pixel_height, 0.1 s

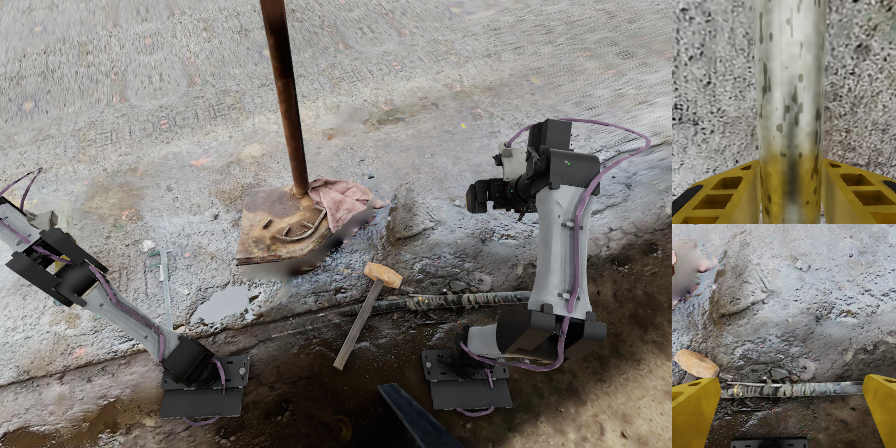R 343 619 466, 0 90 44, 100 -1 2, 94. L -730 832 461, -7 98 19, 90 -2 43, 34. Camera 916, -1 83 56, 100 1 0

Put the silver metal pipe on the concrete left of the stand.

L055256076507500504466
